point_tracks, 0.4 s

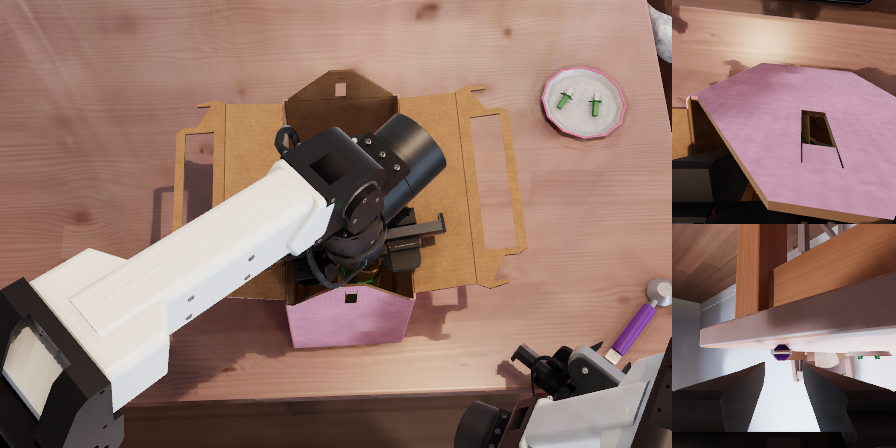R 300 150 870, 58 -45 69, -76 -60 25, 34. L 24 41 812, 9 30 95, -98 17 4, 45. Camera 885, 0 -39 -92
0: (568.7, 429.3, 0.788)
1: (630.6, 376.9, 0.864)
2: (589.1, 345.4, 0.877)
10: (351.6, 230.3, 0.698)
11: (328.2, 269.8, 0.813)
12: (391.1, 259.0, 0.811)

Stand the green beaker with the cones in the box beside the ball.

0: (568.5, 429.3, 0.788)
1: (630.7, 377.2, 0.864)
2: (588.5, 345.1, 0.877)
10: (351.5, 232.2, 0.703)
11: (324.6, 271.4, 0.819)
12: (397.5, 258.7, 0.816)
